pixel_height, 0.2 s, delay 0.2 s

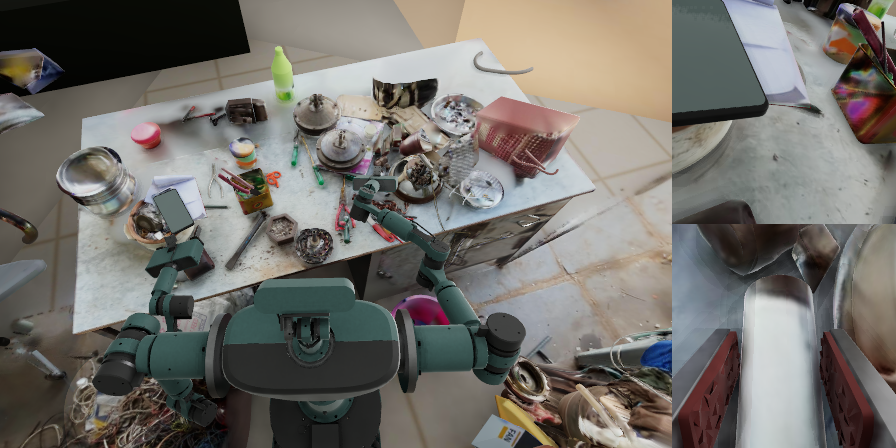R 167 1167 843, 27 67 70, 96 -20 -18, 29. L -482 1037 533, -4 36 93, 95 -29 15, 86. Camera 1189, 0 88 48, 100 0 0

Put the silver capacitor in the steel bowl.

R381173058500500500471 L185234152
